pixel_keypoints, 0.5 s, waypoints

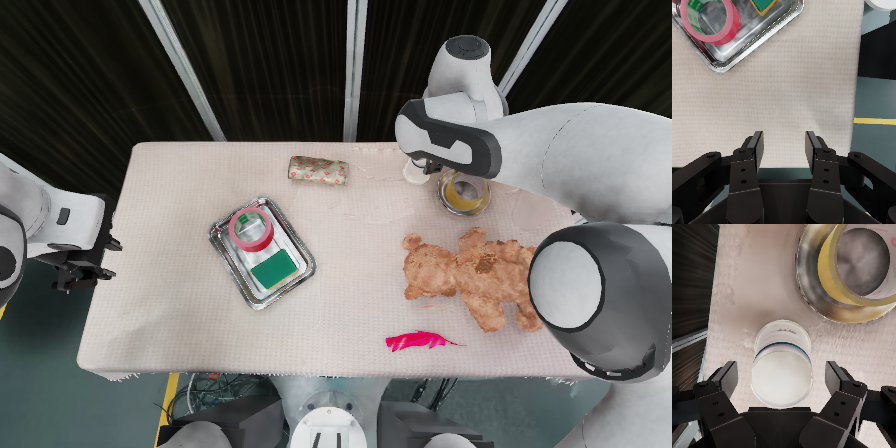R 213 -166 885, 1 36 93, 19 91 -36, 76. L -376 58 596, 0 37 93, -2 93 -36, 38. Camera 846, -1 -36 -93

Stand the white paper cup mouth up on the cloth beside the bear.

R599354500582380497591420504 L221516500269580499278525502
